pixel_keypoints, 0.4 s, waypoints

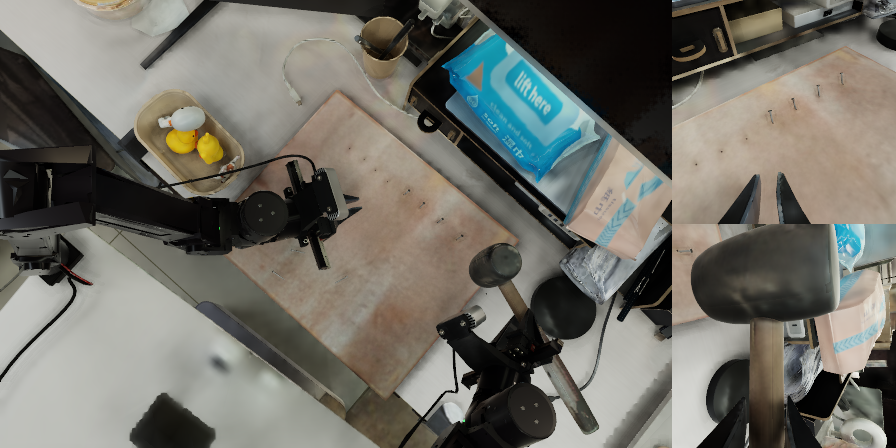R 253 130 862, 42 -64 64, 51 -43 -75, 20. L 24 -29 980, 87 -19 45, 30 94 -17, 12. Camera 1022, 0 -18 -98

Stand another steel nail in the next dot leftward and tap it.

R663750500680646491690640509 L448495474520492488512458489
